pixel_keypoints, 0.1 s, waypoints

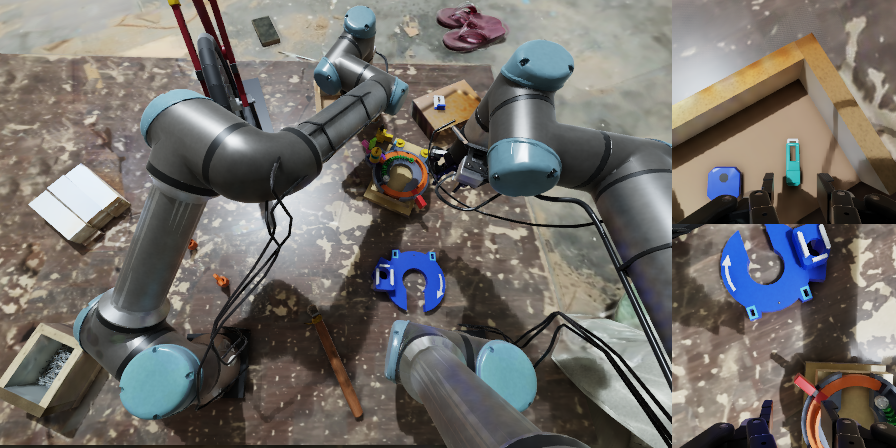R 257 -95 645, -2 35 94, -92 -38 12, 43. L 72 -405 940, 5 20 98, 91 40 -13, 39. Camera 780, 2 -36 -93

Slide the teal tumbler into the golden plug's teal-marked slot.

R634393500624447499596431500 L521295531529335527511325528
